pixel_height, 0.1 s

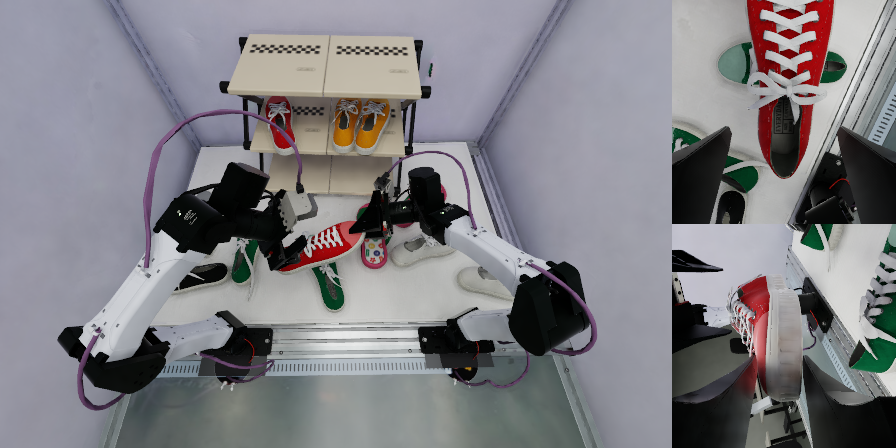R 41 621 341, -96 28 4, 28 95 11, 38. L -109 573 285, 62 75 24, 37 0 -93, 87. Camera 849, -1 86 50, 100 1 0

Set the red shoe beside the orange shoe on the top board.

R367233235495514498462 L288242281503503503501
